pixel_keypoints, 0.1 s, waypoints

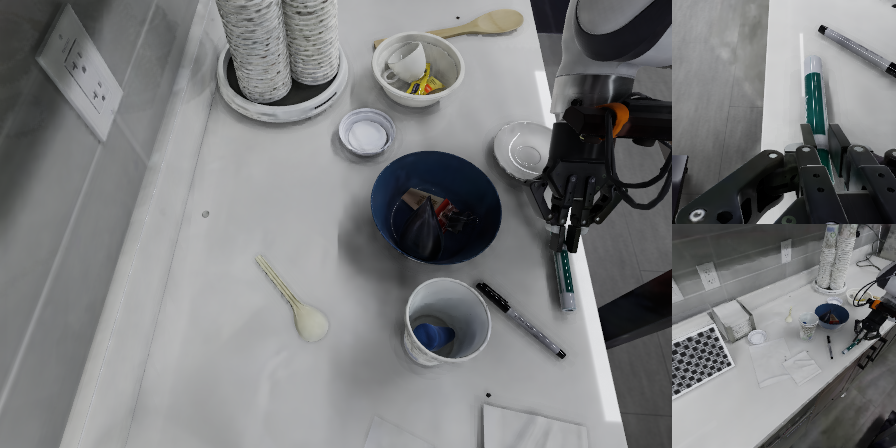R 317 26 598, -6 97 22, -100 -6 -1, 17. Camera 573, 0 -45 -89

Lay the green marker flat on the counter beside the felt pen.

R732400510724530505710528506
